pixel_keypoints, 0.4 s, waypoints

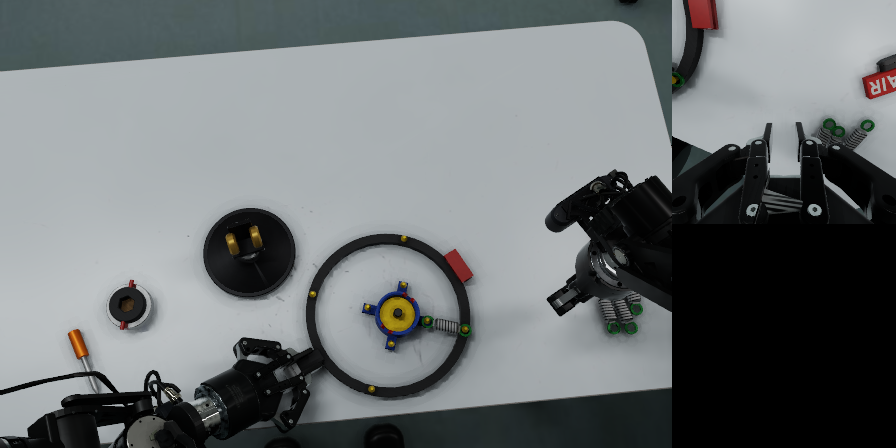R 315 92 985, -3 33 94, 83 -51 20, 26. L -38 188 1012, 70 -25 67, -53 -82 24, 20. Camera 1044, 0 -29 -96

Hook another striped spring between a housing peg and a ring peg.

R828543526774595523810584518 L404759500469696498476715502
